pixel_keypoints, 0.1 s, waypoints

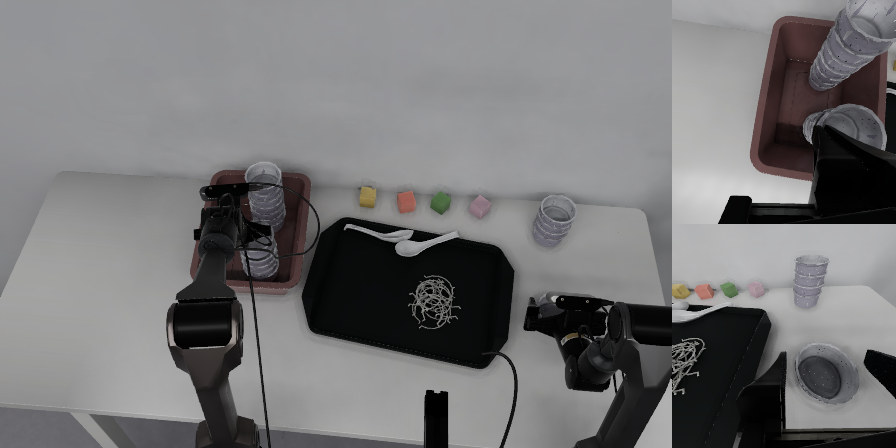R 450 165 1340, 7 -43 90, 100 7 -4, 99. L -198 25 1326, -3 12 99, 100 -5 3, 5. Camera 1237, 0 -58 -81

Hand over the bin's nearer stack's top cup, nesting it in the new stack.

R742668474694614477756620477 L396490473409501475400502475
